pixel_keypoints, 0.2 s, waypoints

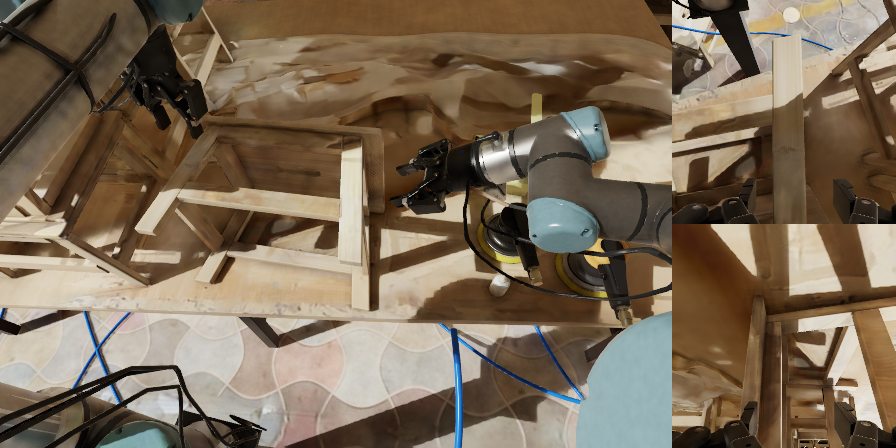R 117 -71 720, -72 16 67, -24 86 -46, 66. L -266 -164 662, 5 62 78, -91 -29 29, 65. Camera 761, -11 -53 -84

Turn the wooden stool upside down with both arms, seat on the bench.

R624435439563430441555486442 L296248441319331470361347466
